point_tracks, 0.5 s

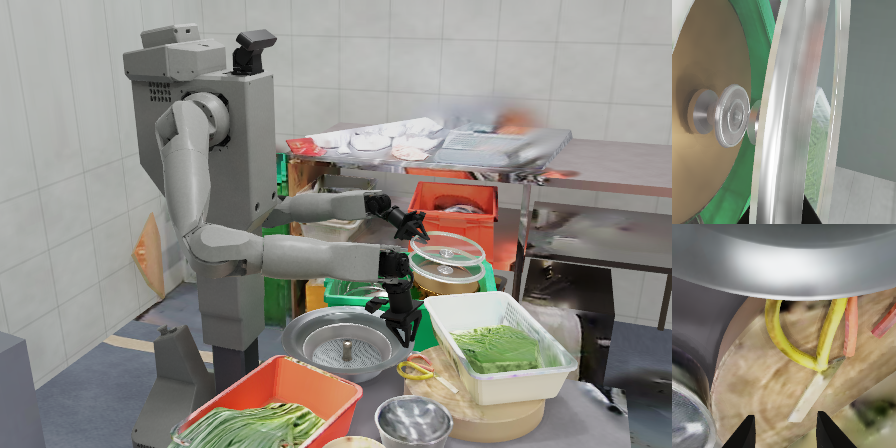R 182 294 1629, 20 94 29, 63 -35 70, 28. L 293 52 2116, 69 58 -44, 32 -78 -53, 13. Base. Camera 1010, 0 -94 -34
0: (399.9, 297.4, 1.594)
1: (402.7, 344.9, 1.612)
2: (413.2, 335.8, 1.646)
10: (398.3, 218.9, 2.169)
11: (427.1, 235.9, 2.107)
12: (423.1, 243.7, 2.125)
base: (0.000, 0.000, 0.000)

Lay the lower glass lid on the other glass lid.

10: (396.6, 224.4, 2.177)
11: (424.6, 242.7, 2.118)
12: (422.3, 247.4, 2.129)
